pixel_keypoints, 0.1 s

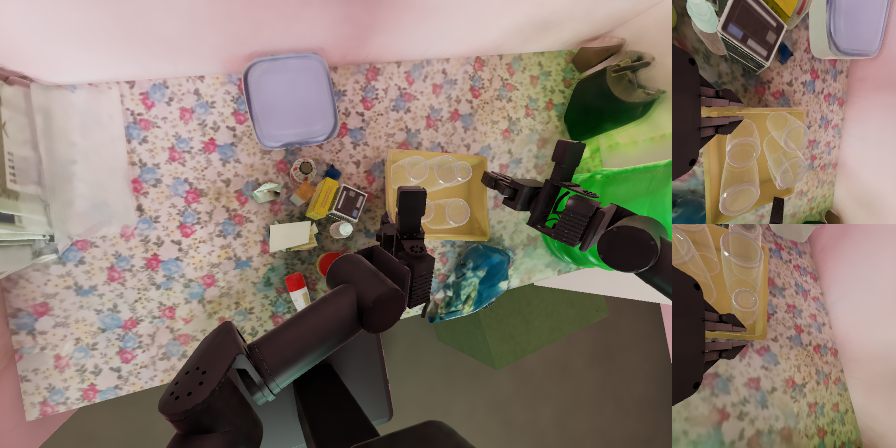R 357 -104 823, -38 -45 81, 91 -3 41, 15. L 123 -10 771, -1 -45 89, 100 0 1, 15. Camera 782, 24 -5 -97

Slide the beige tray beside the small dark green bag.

R710462455658429459672430463 L570534443569489451549489451
